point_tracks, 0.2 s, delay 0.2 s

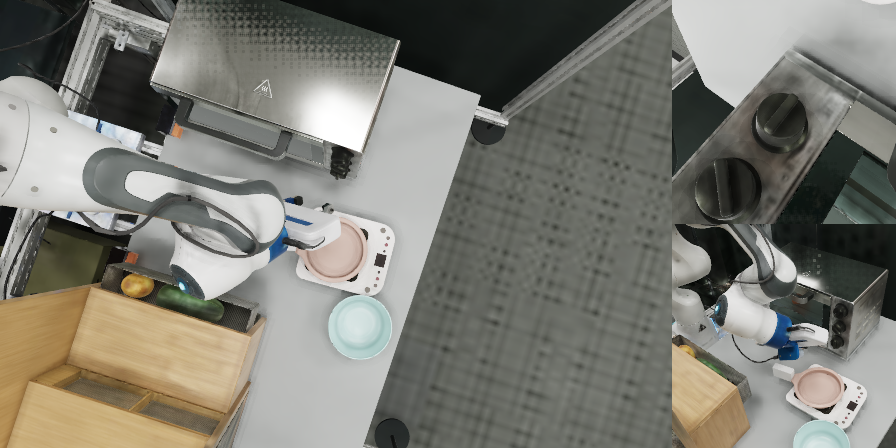R -46 -35 827, 60 -43 68, -79 -22 57, 61. Camera 941, 0 -4 -100
0: (266.0, 233.8, 0.746)
1: (328.2, 210.0, 0.804)
2: (295.3, 201.3, 0.850)

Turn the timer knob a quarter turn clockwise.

0: (274.5, 211.0, 0.775)
1: (336.3, 186.3, 0.820)
2: (306.3, 181.8, 0.875)
